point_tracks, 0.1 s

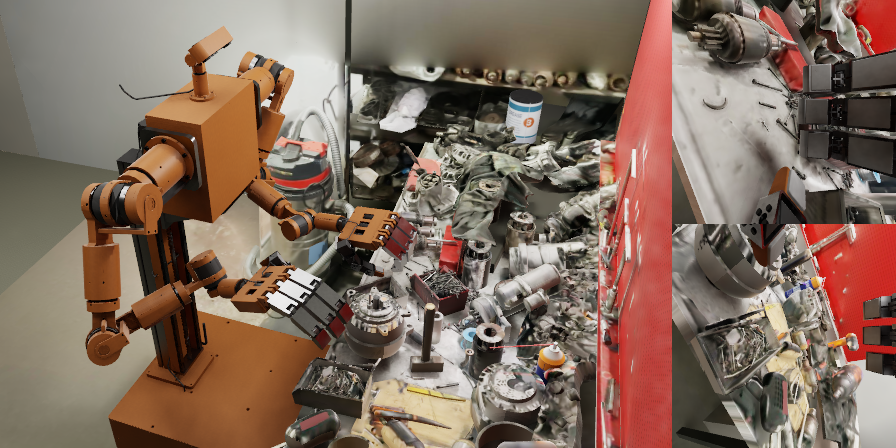R -40 206 1597, 60 63 48, -3 -59 81, 114, tips -129 -32 146, -226 -161 109, -205 -195 105, -177 -220 91. L 155 131 1992, 33 70 63, 92 -38 -7, 26, tips -134 65 123, -124 96 122, -99 122 122, -76 146 111. Camera 1281, 0 -83 -56
0: (285.8, 282.3, 1.539)
1: (319.0, 333.8, 1.543)
2: (318.7, 293.5, 1.651)
3: (-0.129, -0.032, 0.146)
4: (-0.226, -0.161, 0.109)
5: (-0.205, -0.195, 0.105)
6: (-0.177, -0.220, 0.091)
10: (377.3, 240.9, 1.916)
11: (397.0, 266.2, 1.991)
12: (382.1, 272.2, 1.994)
13: (-0.134, 0.065, 0.123)
14: (-0.124, 0.096, 0.122)
15: (-0.099, 0.122, 0.122)
16: (-0.076, 0.146, 0.111)

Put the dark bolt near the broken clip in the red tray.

0: (285.9, 282.3, 1.539)
1: (319.0, 333.9, 1.543)
2: (318.7, 293.6, 1.651)
3: (-0.130, -0.032, 0.146)
4: (-0.225, -0.161, 0.110)
5: (-0.204, -0.194, 0.105)
6: (-0.176, -0.220, 0.091)
10: (378.8, 242.8, 1.914)
11: (398.3, 268.3, 1.989)
12: (383.6, 274.1, 1.992)
13: (-0.135, 0.066, 0.122)
14: (-0.124, 0.097, 0.122)
15: (-0.099, 0.121, 0.121)
16: (-0.076, 0.147, 0.111)
